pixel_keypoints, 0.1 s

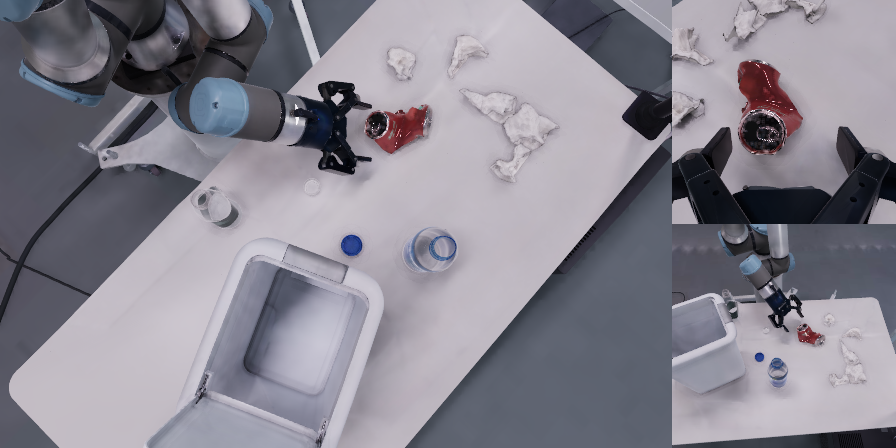R 56 -157 877, 74 -1 67, 0 100 1, 87. Camera 935, 0 -12 -99

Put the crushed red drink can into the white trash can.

R465348511516316513522404501
